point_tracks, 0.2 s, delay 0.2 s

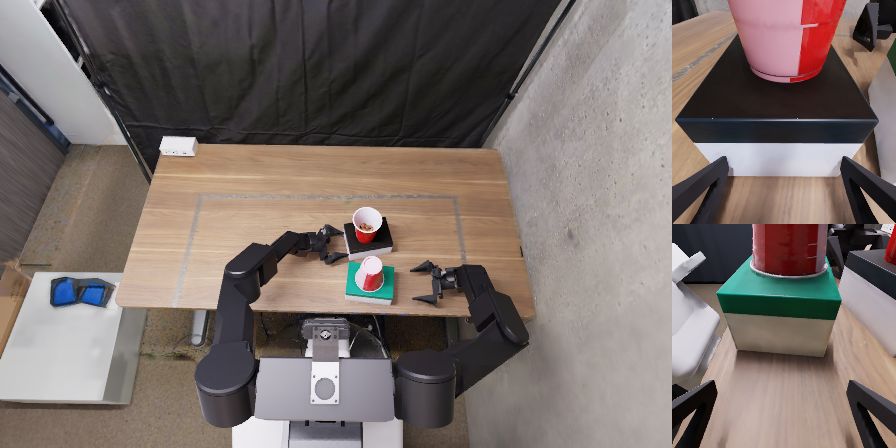R 273 211 1353, -94 15 30, 1 -88 47, 97. L 27 75 1436, 92 0 38, 19 86 -47, 88. Camera 1340, 0 -47 -88
0: (449.9, 280.9, 1.317)
1: (415.9, 300.8, 1.325)
2: (413.1, 268.7, 1.380)
10: (312.6, 244.7, 1.390)
11: (346.3, 257.3, 1.411)
12: (340.4, 231.6, 1.462)

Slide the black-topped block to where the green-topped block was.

0: (447.6, 282.1, 1.317)
1: (413.3, 301.0, 1.328)
2: (411.2, 270.1, 1.381)
10: (309.2, 244.7, 1.386)
11: (343.2, 257.2, 1.405)
12: (337.4, 231.2, 1.457)
